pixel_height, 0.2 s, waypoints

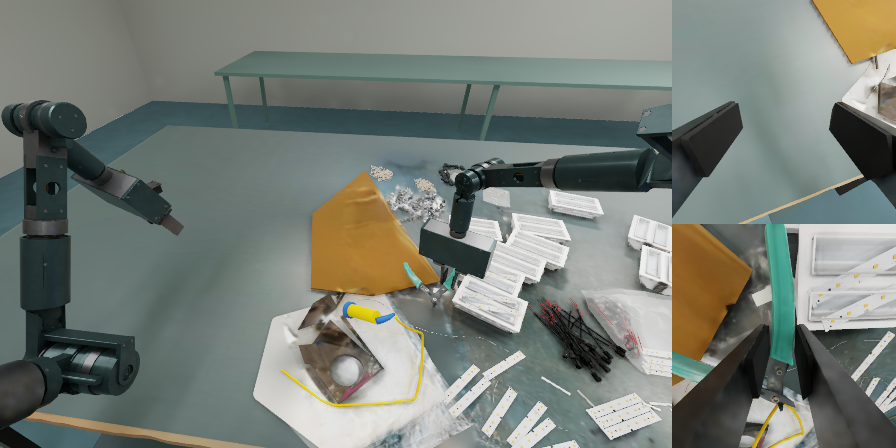R 277 588 539, 11 99 4, 79 -6 -60, 19. L -367 410 541, 21 90 37, 88 0 -48, 72. Base. Camera 682, 0 61 79, 100 0 0

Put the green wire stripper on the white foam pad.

R421289071496487507486 L163222272500500500499 B500500500
